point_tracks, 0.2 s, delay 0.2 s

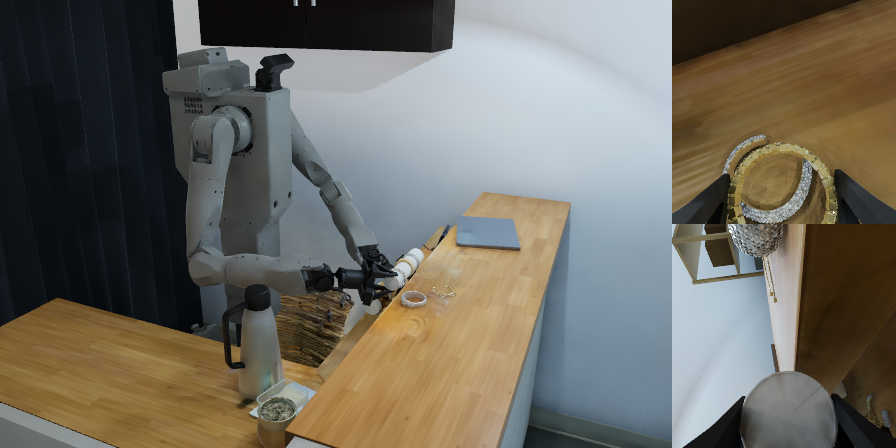R 164 169 1725, 98 9 18, -16 89 43, 49. L 283 235 2049, 76 51 -40, -64 46 -62, 61. Base. Head 0 40. Camera 960, 0 -94 -34
0: (352.0, 279.2, 1.703)
1: (394.5, 271.8, 1.710)
2: (389.8, 292.0, 1.739)
10: (390.2, 273.1, 2.097)
11: (411.2, 298.3, 2.024)
12: (424.2, 285.8, 2.074)
base: (0.000, 0.000, 0.000)
head: (0.000, 0.697)

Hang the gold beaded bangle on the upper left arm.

0: (352.0, 279.2, 1.703)
1: (394.3, 272.6, 1.711)
2: (389.9, 291.3, 1.738)
10: (387.1, 255.4, 2.091)
11: (406.7, 277.7, 2.005)
12: (418.7, 272.8, 2.063)
base: (0.000, 0.000, 0.001)
